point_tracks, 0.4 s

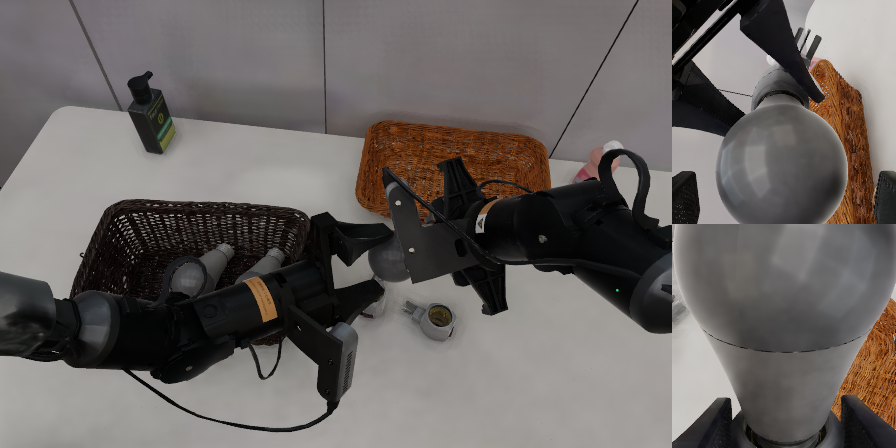R 124 18 586, -23 8 97, -29 -96 1, 45. L 44 43 553, 84 -27 47, -6 81 58, 74. Camera 675, 0 -56 -83
0: (497.3, 233.6, 0.469)
1: (450.3, 266.2, 0.585)
2: (433.7, 212.8, 0.586)
10: (278.3, 300.3, 0.497)
11: (371.4, 294.4, 0.581)
12: (380.9, 228.9, 0.526)

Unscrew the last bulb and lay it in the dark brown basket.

0: (497.4, 233.5, 0.469)
1: (444.5, 247.7, 0.586)
2: (439.5, 231.3, 0.586)
10: (293.7, 295.9, 0.502)
11: (383.9, 291.6, 0.586)
12: (395.1, 225.4, 0.530)
